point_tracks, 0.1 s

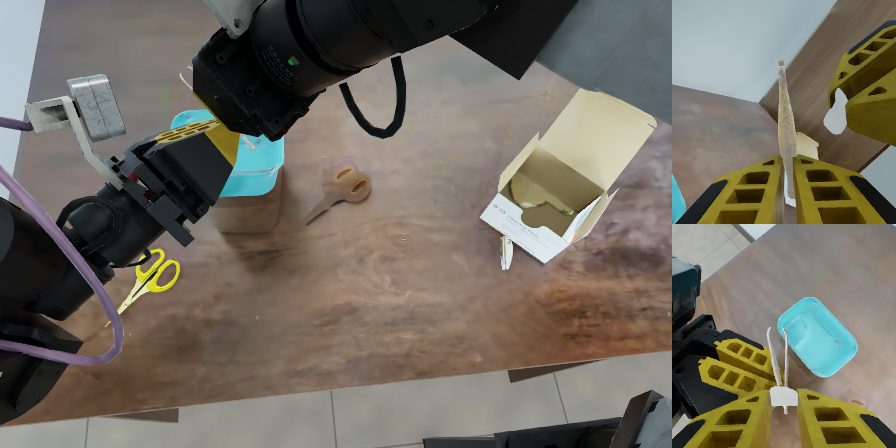R -77 -102 352, -58 2 82, 54 -74 40, 14. L -94 -77 396, 69 -69 21, 51 27 -81, 4. Camera 547, 6 -41 -91
0: (322.1, 29.2, 0.254)
1: (218.3, 101.7, 0.345)
2: (247.0, 73.3, 0.359)
10: (109.3, 231.8, 0.371)
11: (228.1, 134.2, 0.386)
12: (218.7, 130.9, 0.406)

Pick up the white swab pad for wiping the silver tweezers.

0: (304.4, 40.8, 0.270)
1: (215.1, 101.0, 0.364)
2: (231.5, 84.9, 0.372)
10: (109.3, 231.8, 0.371)
11: (227.2, 133.9, 0.388)
12: (219.5, 131.2, 0.404)
